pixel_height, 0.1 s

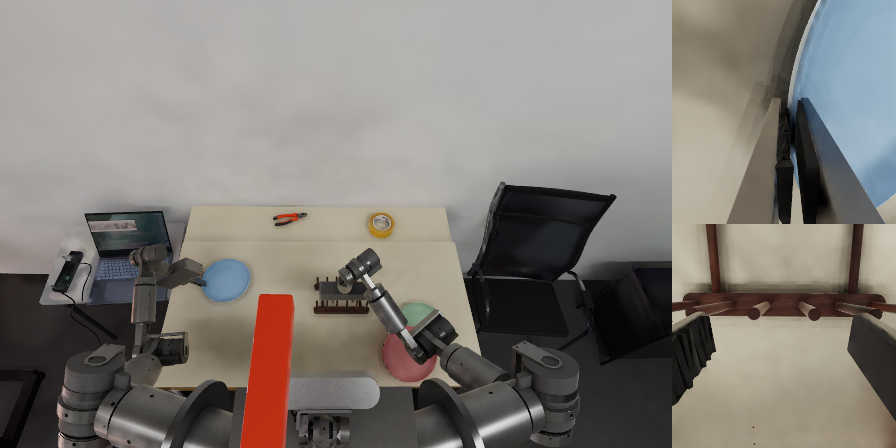R 56 1346 568, 0 99 17, 100 0 1, 66. L -497 1453 676, 49 87 9, 85 -50 16, 3. Camera 1478, 2 83 56, 100 -2 0

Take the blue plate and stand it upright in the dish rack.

R343300132500500500499 L202282037500500500497
